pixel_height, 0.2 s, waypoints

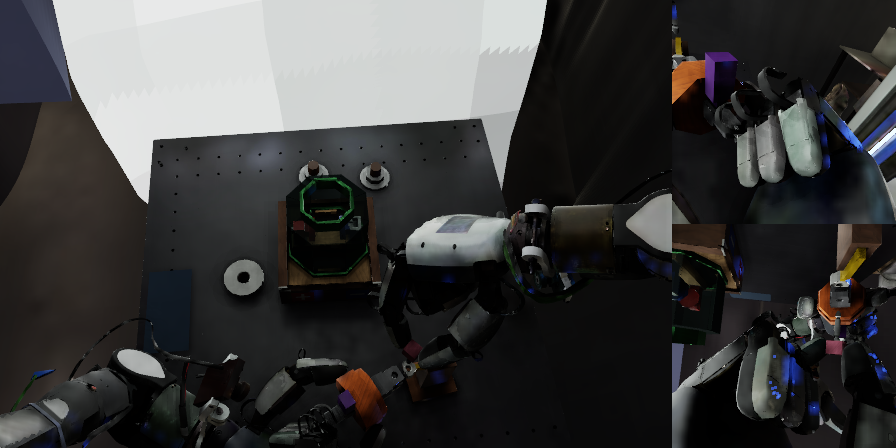R 76 550 179, -61 28 -74, 72 -19 -67, 13, tips 41 89 64, 42 50 69, 23 74 2, 36 73 -13, 47 71 -29. L 18 614 142, 84 17 52, 53 2 -85, 55, tips 33 -112 79, 31 -30 82, 25 -73 17, 41 -70 5, 56 -67 -8. Camera 690, 0 86 50, 100 0 0

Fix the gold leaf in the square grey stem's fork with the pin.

R414350139500500500487t500501500i500500500 L358403075500500500457t500499500
